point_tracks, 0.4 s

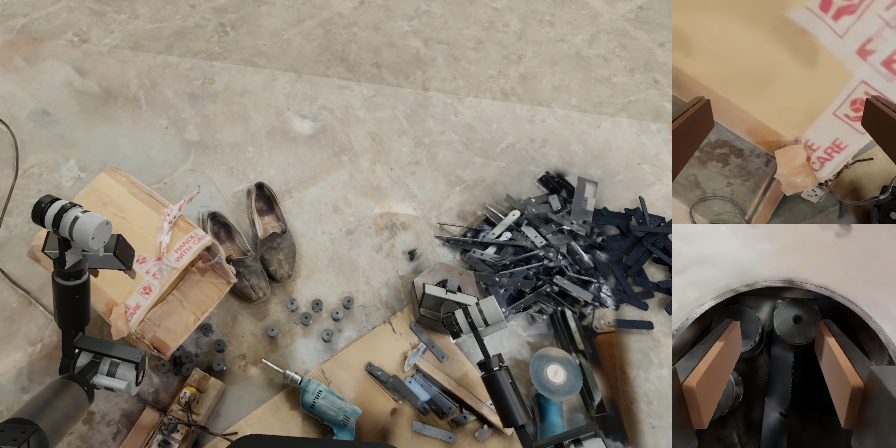R 295 172 1467, 16 -16 97, 96 26 -11, 36. L -478 106 1186, 1 43 90, 100 4 -3, 74. Camera 1445, 1 -45 -89
0: (449.0, 302.5, 1.350)
1: (436.7, 286.0, 1.470)
2: (457.6, 291.7, 1.463)
10: (90.7, 251.4, 1.078)
11: (135.2, 274.0, 1.184)
12: (92.0, 272.2, 1.187)

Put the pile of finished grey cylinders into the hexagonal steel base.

0: (449.5, 310.8, 1.281)
1: (436.5, 292.9, 1.401)
2: (458.4, 298.9, 1.395)
